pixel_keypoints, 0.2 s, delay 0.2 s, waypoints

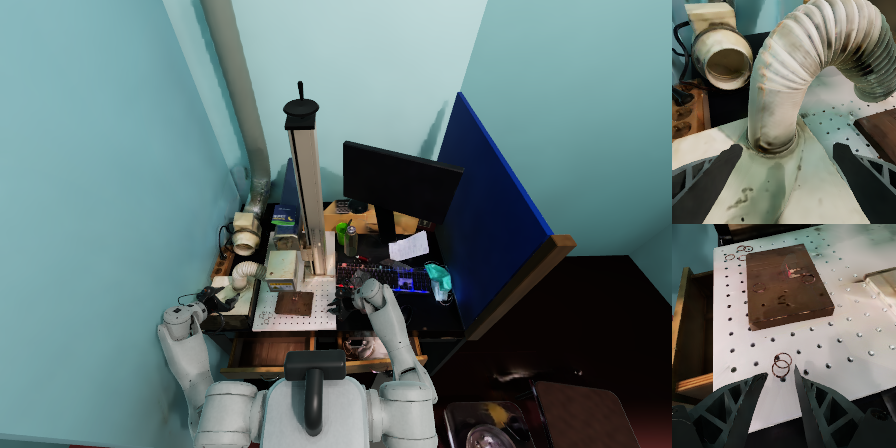R -27 354 1180, -68 39 62, 26 -67 70, 29. L -436 277 1147, 32 -19 93, 92 27 -27, 82. Camera 1163, -2 -66 -76

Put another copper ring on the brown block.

R511616510489634506493615513
